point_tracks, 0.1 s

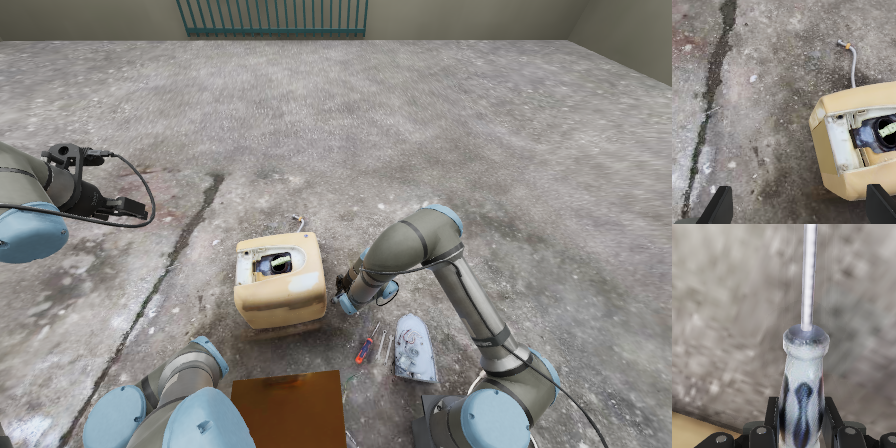R 19 336 1235, -38 69 61, 54 70 -47, 31. L -495 -17 638, 0 23 97, 100 -1 1, 87. Camera 1191, 3 -66 -75
0: (350.9, 282.5, 1.162)
1: (337.1, 292.6, 1.247)
2: (343.2, 301.8, 1.223)
10: (80.7, 200.6, 0.522)
11: (150.0, 216.3, 0.639)
12: (104.4, 216.9, 0.638)

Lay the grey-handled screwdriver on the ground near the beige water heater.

0: (348.8, 267.6, 1.208)
1: (337.0, 279.5, 1.290)
2: (339.0, 283.1, 1.280)
10: (80.6, 200.6, 0.522)
11: (150.0, 216.3, 0.639)
12: (104.4, 216.9, 0.638)
